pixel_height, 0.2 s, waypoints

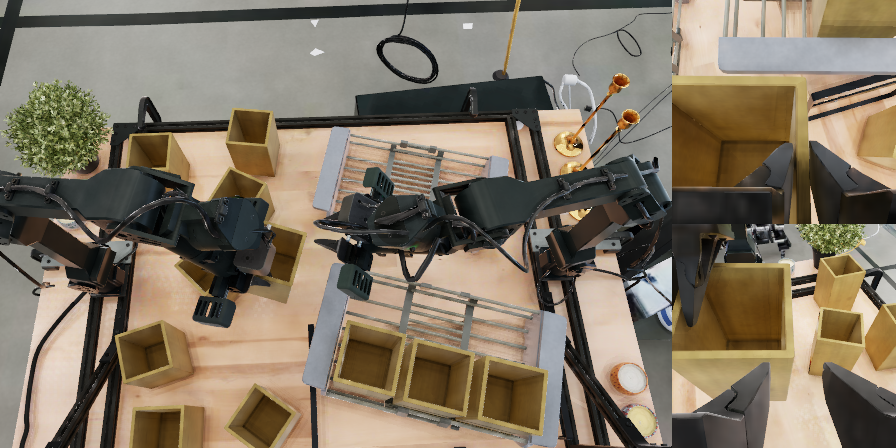R -18 693 258, -81 54 21, 24 -1 97, 25. L -108 717 196, 49 86 -13, -24 0 -97, 6. Camera 1034, 0 93 36, 100 0 0

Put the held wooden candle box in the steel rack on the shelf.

R306229339500500501501 L264278317500500500494
